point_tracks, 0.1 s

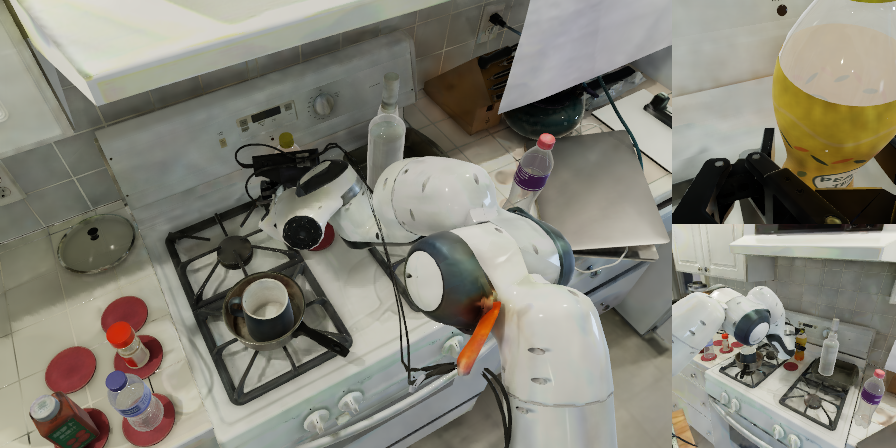R -106 -112 1204, -14 -38 92, 99 -15 9, 71. Camera 959, 0 -61 -79
0: (293.9, 192.8, 1.094)
1: (271.6, 179.0, 1.200)
2: (309.9, 173.7, 1.208)

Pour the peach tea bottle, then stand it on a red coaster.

0: (293.7, 192.4, 1.095)
1: (280.1, 177.4, 1.203)
2: (301.1, 174.5, 1.207)
